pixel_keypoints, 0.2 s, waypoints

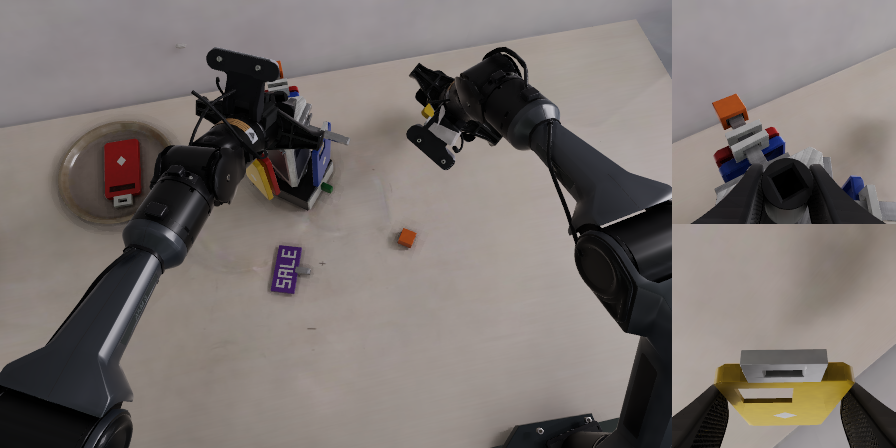R 176 -182 791, 0 -9 100, -77 -64 -6, 60. L -76 -163 663, 27 -52 81, 95 30 -12, 24. Camera 764, 0 -38 -92

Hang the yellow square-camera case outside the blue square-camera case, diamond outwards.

R630323475608360478592332478 L407371500451325502438319498
